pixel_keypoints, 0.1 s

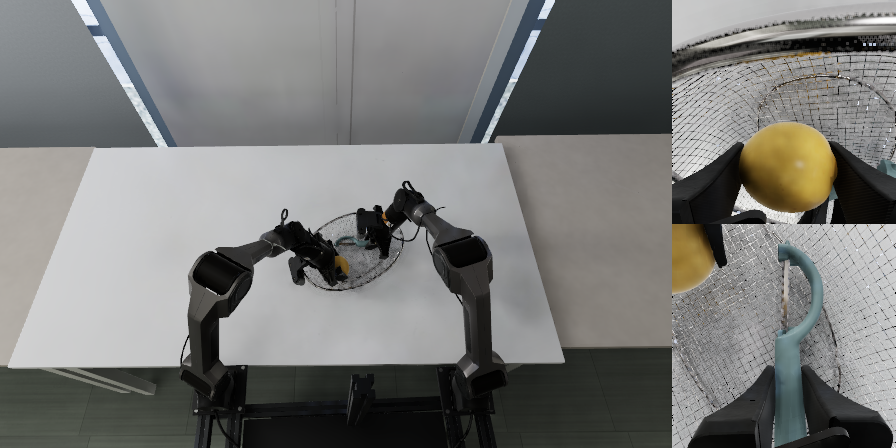R 97 56 1161, -38 51 77, -5 -85 53, 20. L 7 121 1105, 53 42 74, -27 -74 62, 63. Camera 1058, -1 -51 -86

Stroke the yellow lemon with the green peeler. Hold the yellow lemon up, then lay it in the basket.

R551498501532533506531525497 L478542505501556495506577514
